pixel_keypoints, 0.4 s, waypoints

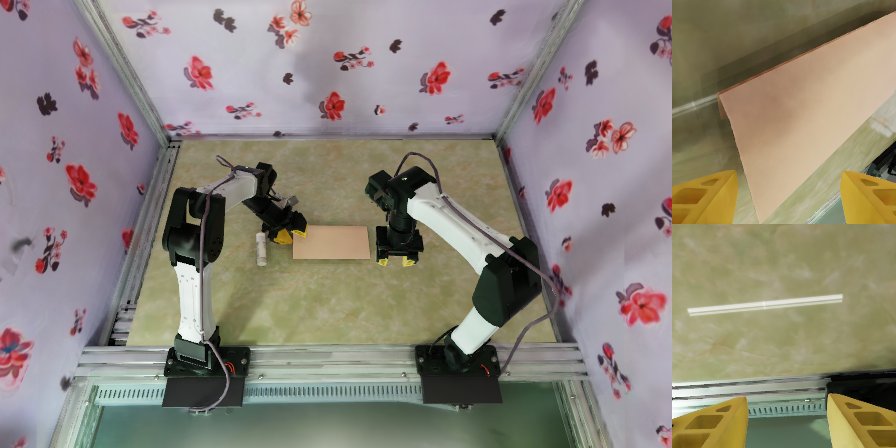R 139 87 872, 0 67 74, 100 4 -3, 39. L -112 35 1039, 60 60 53, 79 -34 -51, 50. Camera 960, 0 -51 -86

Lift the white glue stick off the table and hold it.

R565505499544554500572556500 L421469454458509476433519466
